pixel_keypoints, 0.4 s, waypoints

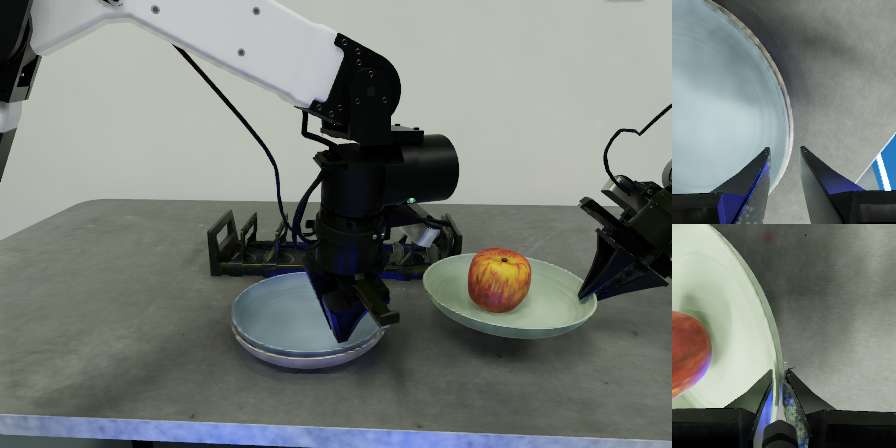R 298 82 550, -57 74 35, 80 59 6, 5. L 2 108 490, -8 87 49, 39 48 -79, 18. Camera 326, 0 -95 -32

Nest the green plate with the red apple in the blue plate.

R744470501659576499672591499 L422440451430631430417584465
